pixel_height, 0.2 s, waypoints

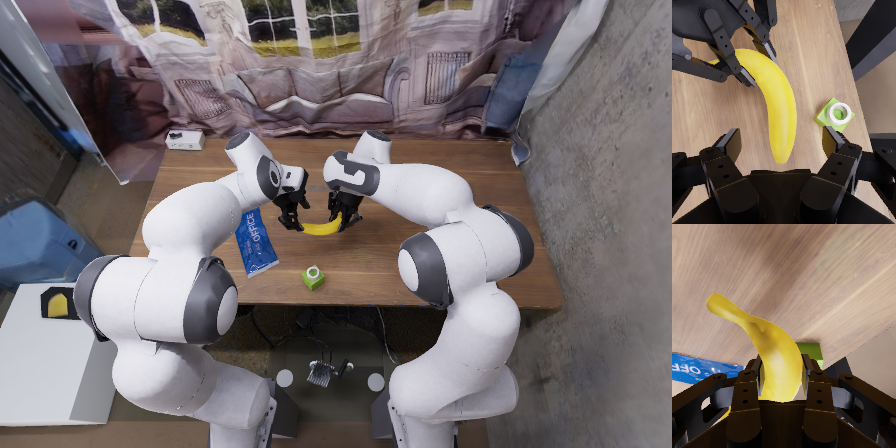R 0 984 602, -33 91 -25, 63 1 -77, 31. L -102 925 588, 40 91 -7, -18 0 -98, 72. Camera 1155, 0 85 52, 100 0 0

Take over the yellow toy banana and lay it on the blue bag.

R337223172500500499469 L306221209500500500501
